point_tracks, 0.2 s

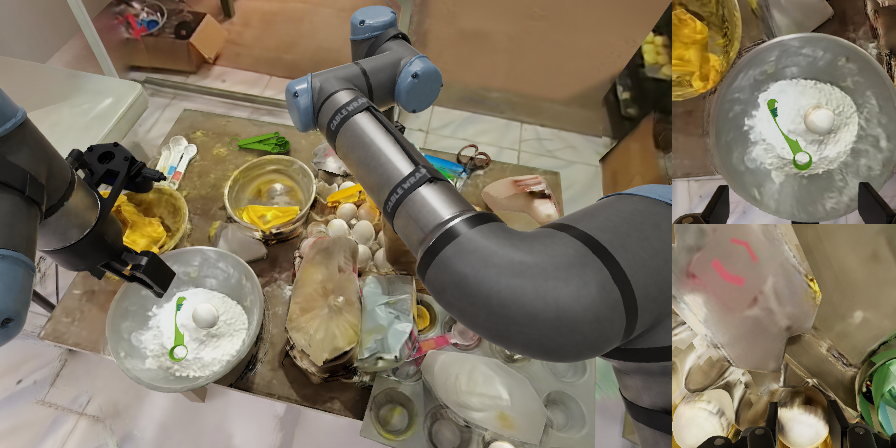R 82 -114 908, 8 66 75, 84 -45 31, 37. L -270 78 573, 2 51 86, 95 25 -17, 88. Camera 741, 0 -56 -83
0: (374.2, 122.8, 0.818)
1: (363.8, 175.7, 0.900)
2: (385.4, 164.6, 0.917)
10: (87.2, 239.2, 0.470)
11: (169.4, 293.5, 0.564)
12: (98.8, 271.2, 0.582)

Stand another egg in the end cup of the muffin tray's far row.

0: (375.6, 113.7, 0.798)
1: (371.8, 165.0, 0.885)
2: (379.6, 161.1, 0.892)
